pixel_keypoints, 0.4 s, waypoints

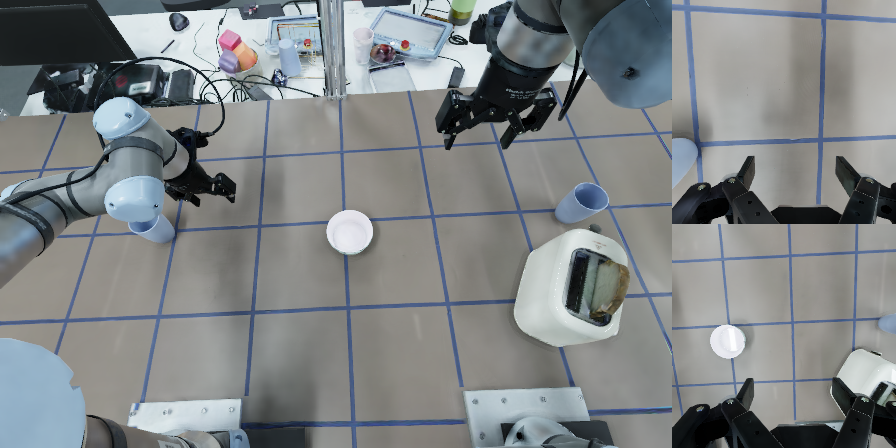R 227 -129 514, 3 42 91, 100 -1 -3, 87. L -299 -55 785, 15 37 92, 99 -10 -12, 88. Camera 799, -5 -41 -91

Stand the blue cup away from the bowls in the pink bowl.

L273441476328478484289482472
